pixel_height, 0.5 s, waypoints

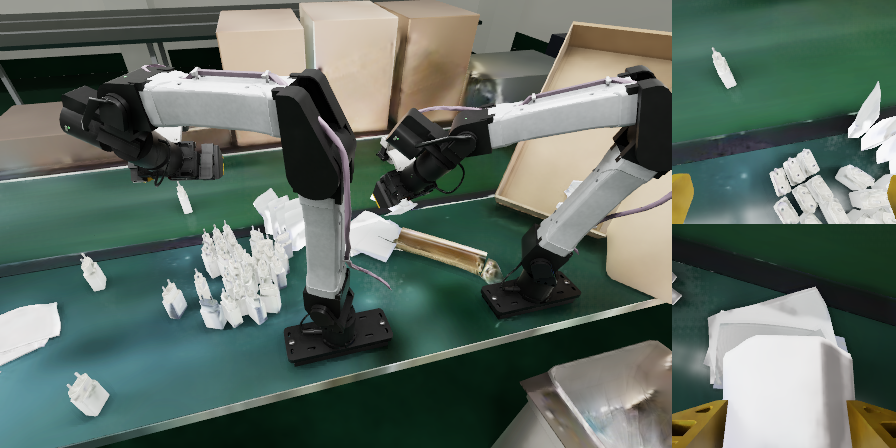R 127 460 641, -35 80 48, 84 4 55, 54. L -284 350 575, -4 68 73, 100 -1 7, 94. Camera 613, 0 65 76, 100 0 0

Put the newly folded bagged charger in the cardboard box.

R464158196478557505459 L186169263
